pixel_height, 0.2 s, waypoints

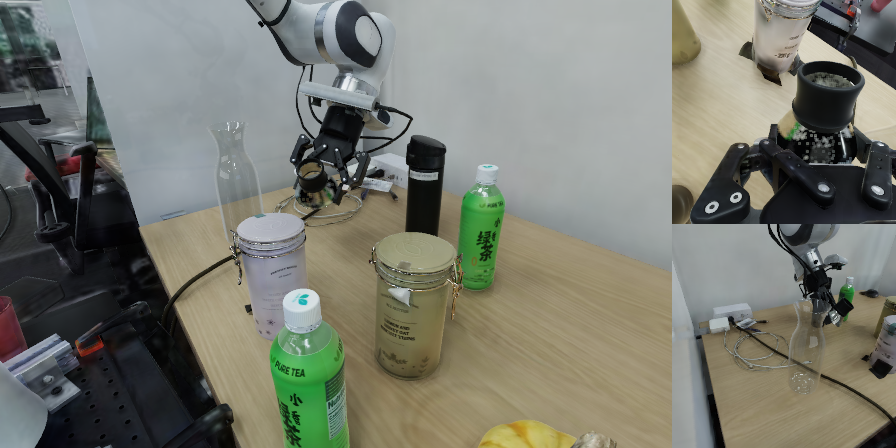R -50 261 646, -39 79 -47, -89 -19 42, 78. Camera 394, -2 44 90, 100 5 0

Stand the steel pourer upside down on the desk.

R325214095476505493460
